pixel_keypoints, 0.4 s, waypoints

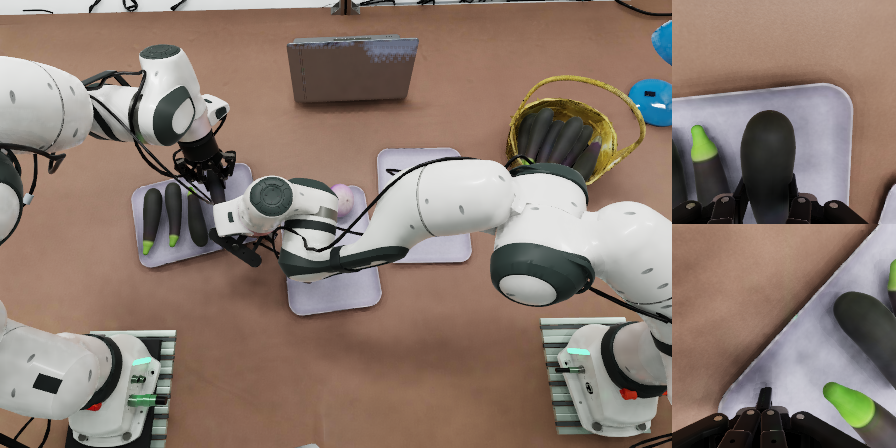R -213 12 1061, -31 17 93, -82 -55 -18, 0. L -287 -94 1049, 5 58 81, 99 -15 4, 35. Camera 1025, 0 -32 -95

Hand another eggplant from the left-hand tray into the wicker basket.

R421497507418514506411507507 L367323425387388431378389432
